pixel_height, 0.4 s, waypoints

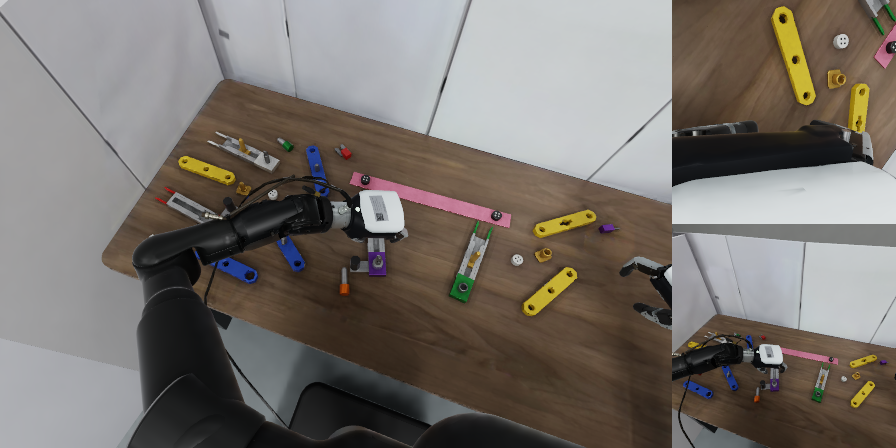R 529 678 204, -26 94 23, -27 -30 91, 48, tips -49 122 171, -44 187 168, -39 122 101, -55 121 97, -76 122 92. L 88 760 339, 1 100 1, 100 -1 0, 53, tips 31 119 179, 29 190 176, 27 120 107, 46 120 106, 67 124 106. Camera 807, 0 90 44, 100 0 0

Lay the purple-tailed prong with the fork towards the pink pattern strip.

R633289132500500500497t500500500i500500500 L376248015499500500504t500500500
